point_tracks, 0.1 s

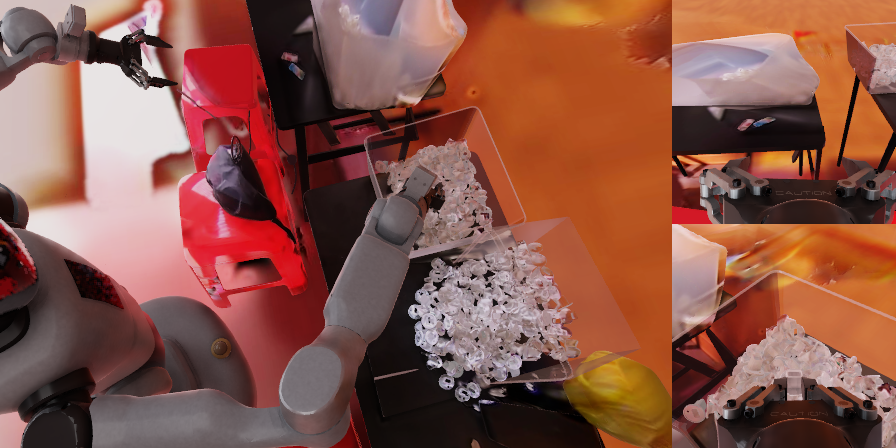R 228 -95 1198, 43 -31 85, 81 55 -21, 16. L -370 -364 1219, 80 3 60, 21 93 -32, 101. Camera 1218, 0 -36 -93
0: (421.1, 196.0, 1.097)
1: (430.2, 177.8, 1.202)
2: (443.5, 186.2, 1.195)
10: (120.5, 54.1, 1.147)
11: (177.9, 87.8, 1.200)
12: (172.1, 44.0, 1.238)

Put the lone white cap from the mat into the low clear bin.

0: (424.7, 194.5, 1.104)
1: (436.8, 178.3, 1.207)
2: (444.3, 183.1, 1.203)
